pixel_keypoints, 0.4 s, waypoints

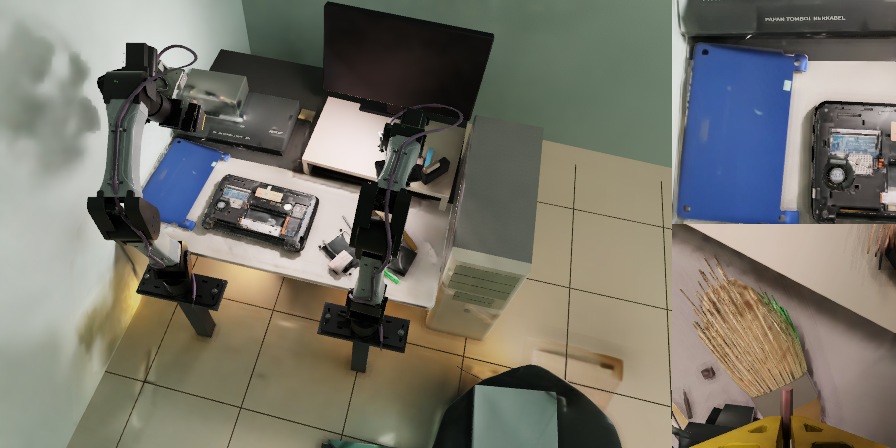R 142 -97 1395, -5 32 95, 98 -16 10, 3. L -364 -239 1276, 11 5 99, 98 18 -12, 94. Camera 1284, 0 -51 -86

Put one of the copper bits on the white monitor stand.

R558353551551385549557386547
